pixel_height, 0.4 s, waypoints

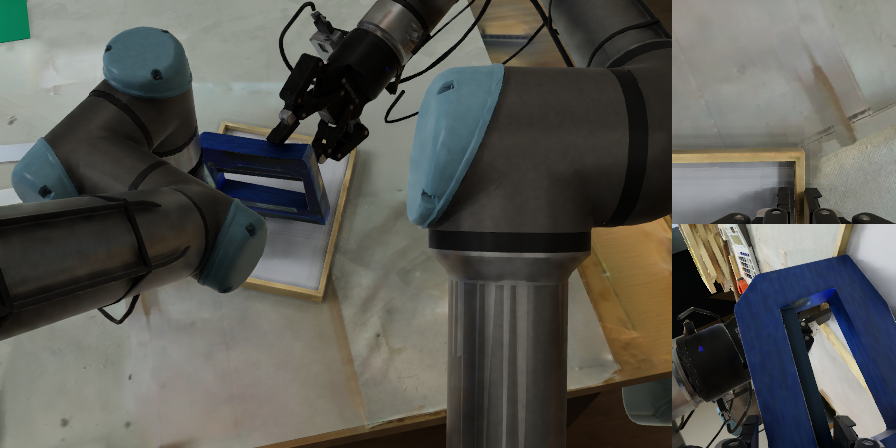R -18 738 563, -60 26 -76, 48 87 -8, 53. L -147 846 509, -1 100 0, -98 0 21, 13. Camera 872, 4 84 53, 100 -5 0

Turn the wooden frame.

R290158129498500510524 L184239025500500500501
